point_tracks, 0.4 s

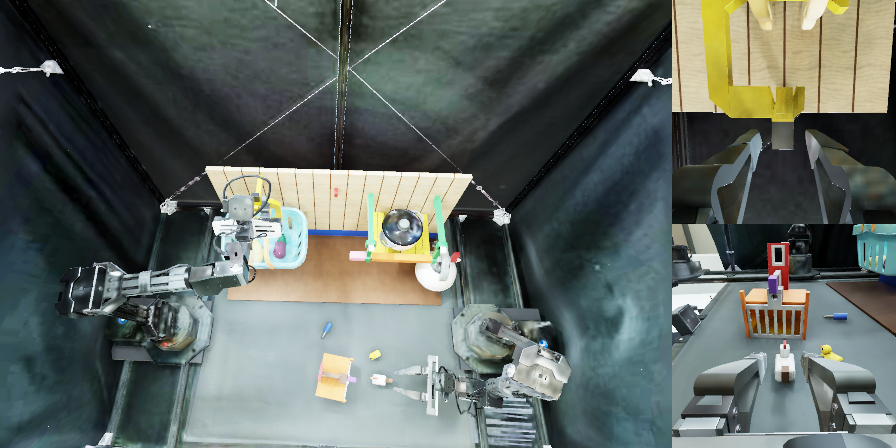R 173 441 1082, -98 -5 19, 13 -89 44, 33. L -199 -59 942, 2 -75 66, -100 -3 -1, 36. Camera 1228, 2 -44 -90
0: (441.7, 386.6, 1.060)
1: (397.0, 391.3, 1.071)
2: (398.2, 371.2, 1.094)
10: (246.2, 237.9, 0.863)
11: (243.1, 199.6, 0.942)
12: (265.9, 200.3, 0.942)

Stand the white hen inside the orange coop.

0: (441.7, 386.7, 1.060)
1: (397.0, 391.5, 1.070)
2: (398.1, 371.0, 1.094)
10: (245.7, 242.3, 0.854)
11: (242.5, 203.4, 0.933)
12: (265.5, 204.1, 0.934)
